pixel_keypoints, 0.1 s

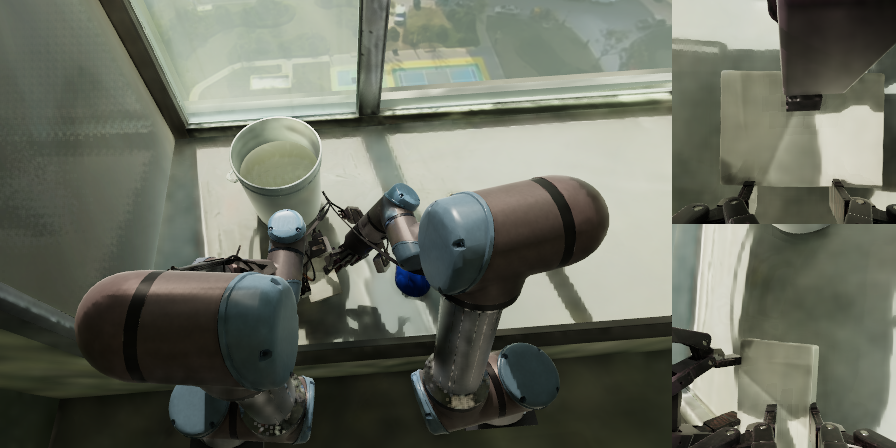R -10 123 1102, -54 60 58, 74 2 67, 28. L -96 153 1101, 1 49 87, 34 82 -46, 61. Camera 1121, -2 -48 -88

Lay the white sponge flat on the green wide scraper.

R528520506497564499511561506 L470555501479600503469566499
